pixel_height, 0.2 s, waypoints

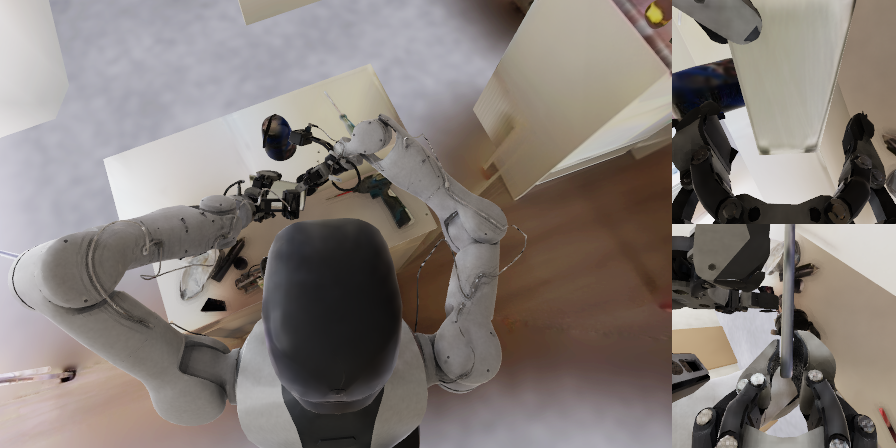R -104 949 390, -77 57 -30, 34 76 56, 11. L -179 968 384, 33 76 56, -8 62 -78, 103. Camera 1200, -1 96 29, 100 1 0

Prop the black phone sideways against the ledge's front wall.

R300189251500500500489 L266197260500500500501
